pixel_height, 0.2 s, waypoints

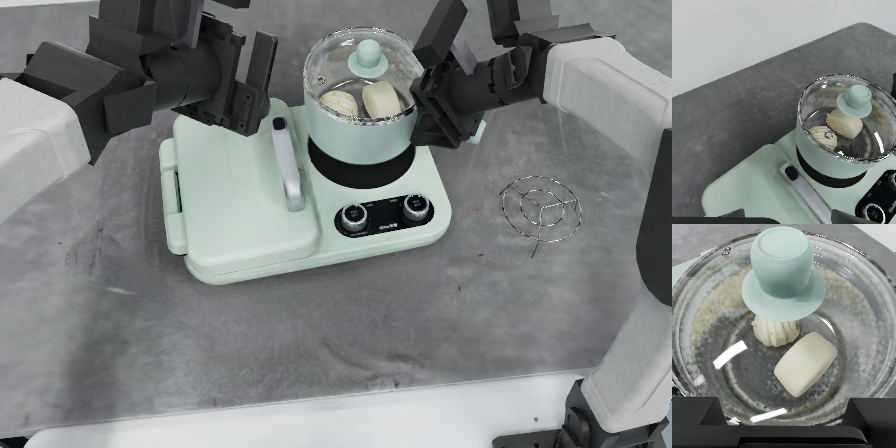R 124 639 540, -69 66 30, 40 0 92, 29. L -106 521 485, 37 57 74, 89 0 -45, 74. Camera 760, 1 85 53, 100 -1 0

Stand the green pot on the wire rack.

R447150115498511499471 L234099240500500500501
